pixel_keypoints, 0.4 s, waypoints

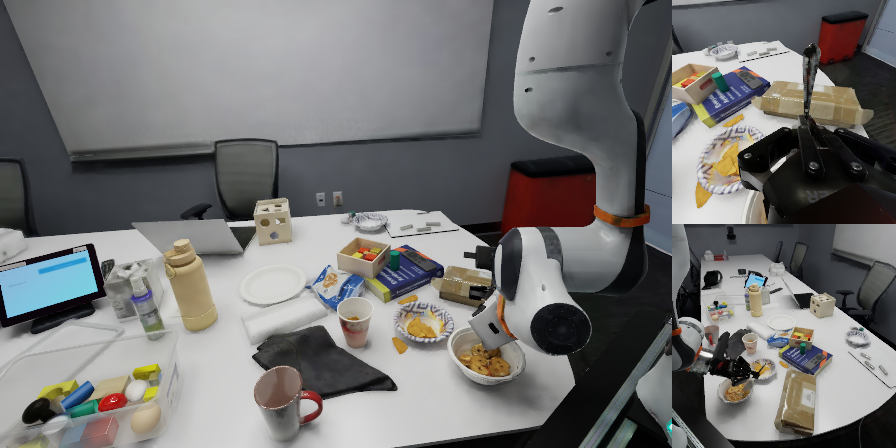R 360 155 752, 21 5 98, 97 11 -22, 7. Camera 630, -7 -90 -42

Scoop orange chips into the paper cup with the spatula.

R664619513645601510653604513
